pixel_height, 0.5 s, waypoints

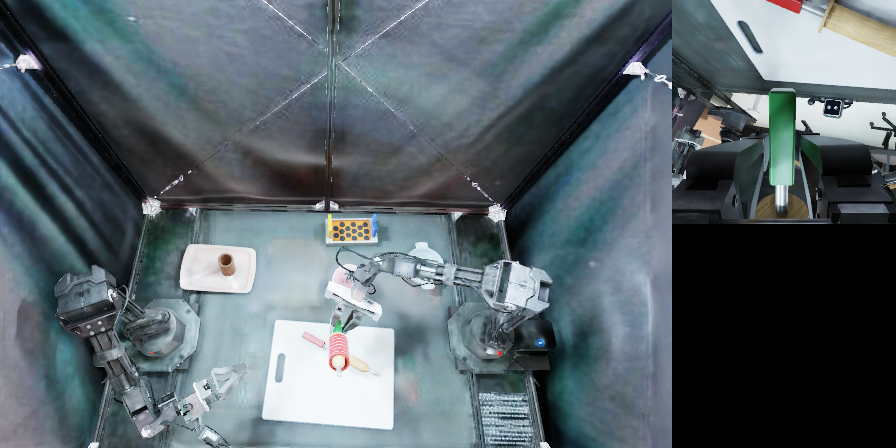R 40 1054 195, -45 61 -65, 89 27 -36, 11. L -180 1013 98, 86 17 47, 15 -98 8, 53. Camera 1253, 3 90 43, 100 -4 0

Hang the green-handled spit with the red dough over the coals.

R353277180520563468489 L243370241500500500499
